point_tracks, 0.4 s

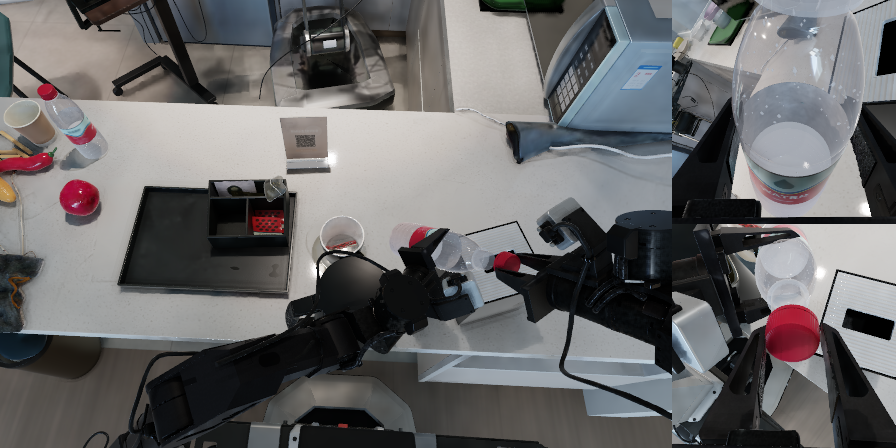R 229 56 553, -43 -17 89, 84 -43 33, 32. L 175 40 660, 66 -57 50, 44 82 35, 60. Camera 855, 0 -44 -90
0: (603.3, 297.1, 0.446)
1: (497.8, 276.8, 0.544)
2: (526.0, 258.2, 0.561)
10: (404.5, 300.9, 0.600)
11: (457.9, 270.3, 0.674)
12: (439.9, 229.0, 0.646)

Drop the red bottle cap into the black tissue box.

0: (634.0, 312.5, 0.452)
1: (535.1, 269.9, 0.551)
2: (546.5, 263.2, 0.557)
10: (377.8, 282.0, 0.603)
11: (425.4, 236.8, 0.668)
12: (413.1, 217.7, 0.656)
